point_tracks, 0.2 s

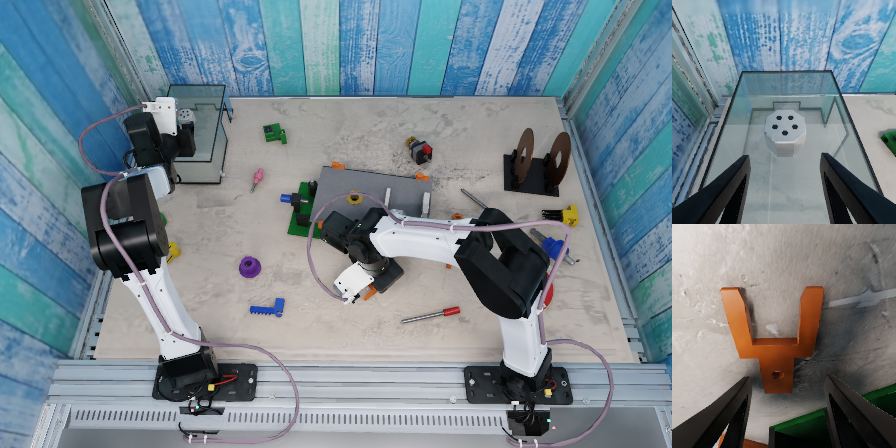R 97 107 1012, 20 32 93, -62 -69 37, 52. L -367 -230 1080, 2 -62 79, 100 0 -2, 49. Camera 949, -2 -49 -87
0: (373.7, 259.1, 0.901)
1: (391.1, 284.9, 0.999)
2: (369.7, 261.0, 1.025)
10: (163.5, 151.0, 0.986)
11: (194.2, 125.8, 1.080)
12: (165.1, 125.8, 1.081)

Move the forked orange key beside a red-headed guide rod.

0: (376.2, 257.9, 0.883)
1: (396.4, 286.4, 0.976)
2: (373.4, 261.3, 1.008)
10: (163.4, 151.0, 0.986)
11: (194.3, 125.7, 1.079)
12: (164.9, 125.8, 1.081)
